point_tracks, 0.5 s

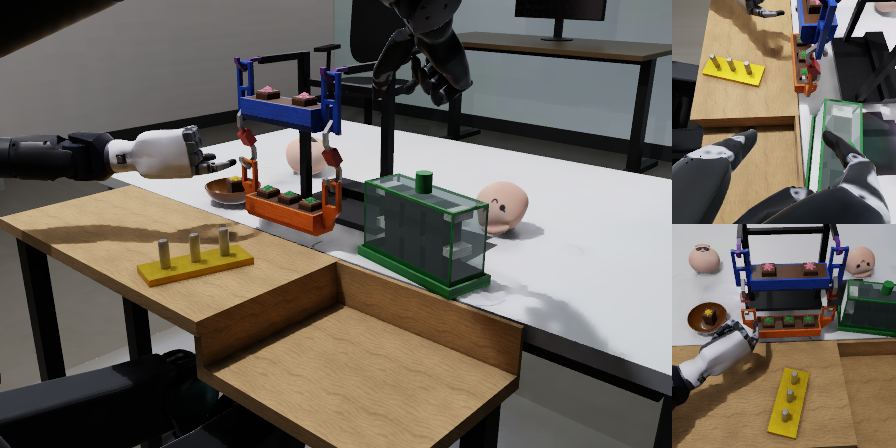R 69 -168 861, -49 50 71, 71 -24 66, 51, tips -4 88 170, -5 156 186, -15 93 120, -33 96 122, -55 97 119. L -194 -106 1151, 70 -16 70, 72 21 -66, 46, tips -1 105 160, -1 173 167, 8 104 106, 27 105 107, 46 109 110. Camera 418, -1 -94 -34
0: (450.4, 19.7, 0.776)
1: (372.1, 91.7, 0.838)
2: (409.5, 85.1, 0.885)
3: (-0.004, 0.088, 0.170)
4: (-0.005, 0.156, 0.186)
5: (-0.015, 0.093, 0.120)
6: (-0.033, 0.096, 0.122)
7: (-0.055, 0.097, 0.119)
10: (155.4, 167.3, 1.067)
11: (231.3, 162.9, 1.129)
12: (207.1, 156.9, 1.173)
13: (-0.001, 0.105, 0.160)
14: (-0.001, 0.173, 0.167)
15: (0.008, 0.104, 0.106)
16: (0.027, 0.105, 0.107)
17: (0.046, 0.109, 0.110)

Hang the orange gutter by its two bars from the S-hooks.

0: (450.4, 19.7, 0.776)
1: (365.4, 93.0, 0.830)
2: (415.4, 84.2, 0.893)
3: (-0.003, 0.084, 0.171)
4: (-0.006, 0.167, 0.184)
10: (116.6, 149.9, 1.054)
11: (199.6, 147.9, 1.110)
12: (167.6, 140.1, 1.169)
13: (-0.002, 0.098, 0.161)
14: (-0.002, 0.185, 0.164)
